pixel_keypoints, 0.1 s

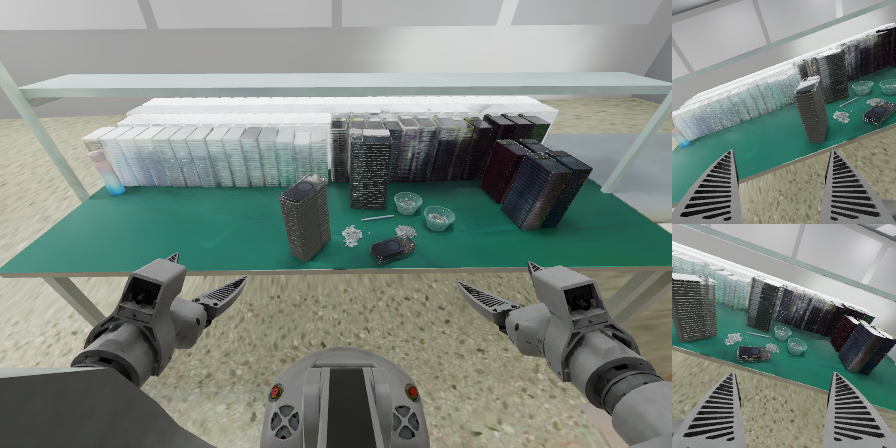R 299 101 506, 3 -26 96, 95 -29 -11, 119. L -234 86 502, 0 -29 96, 94 33 10, 119. Base. Camera 688, 0 -78 -63

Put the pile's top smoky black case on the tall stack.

R703637500 L338626500410585500339553501 B508494500
